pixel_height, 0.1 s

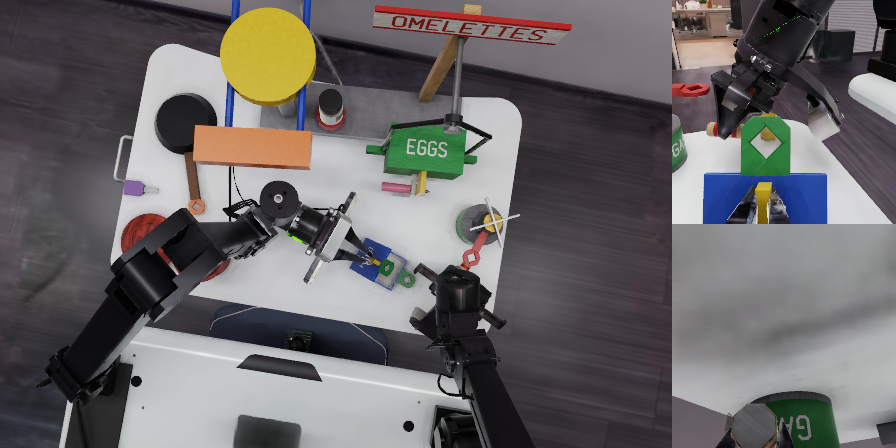R 219 951 -39, 24 86 44, -81 -7 58, 16. L 53 906 -13, 88 2 -48, -48 0 -88, 7. Camera 999, 0 100 5, 100 0 0

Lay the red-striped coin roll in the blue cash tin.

R456290071506536524484 L370259093500500500493
